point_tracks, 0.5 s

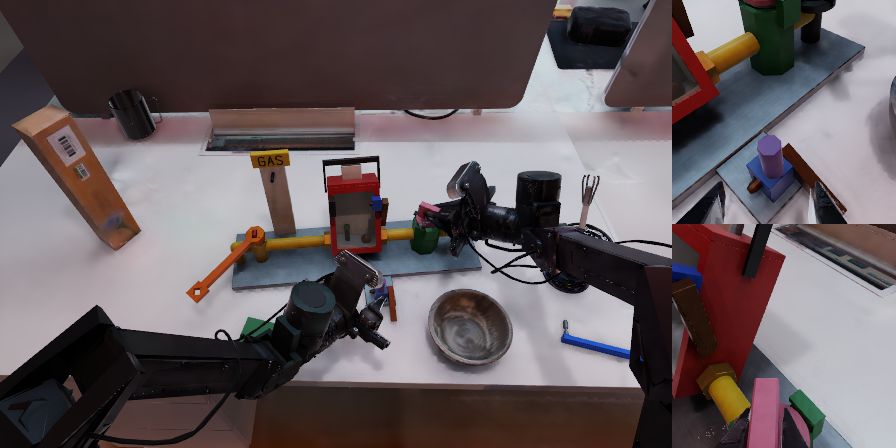R 174 -21 779, -77 -19 60, 56 -65 52, 12. L 58 117 723, 61 -28 74, 75 49 -44, 35. Camera 707, -4 -63 -77
0: (499.1, 224.8, 0.706)
1: (428.4, 218.0, 0.770)
2: (436.3, 206.8, 0.787)
10: (325.5, 326.4, 0.634)
11: (383.7, 303.4, 0.711)
12: (358.0, 285.1, 0.735)

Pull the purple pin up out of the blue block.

0: (519.1, 202.9, 0.629)
1: (440.7, 197.0, 0.699)
2: (446.2, 190.6, 0.710)
10: (325.4, 326.2, 0.634)
11: (384.1, 303.7, 0.710)
12: (357.6, 284.8, 0.735)
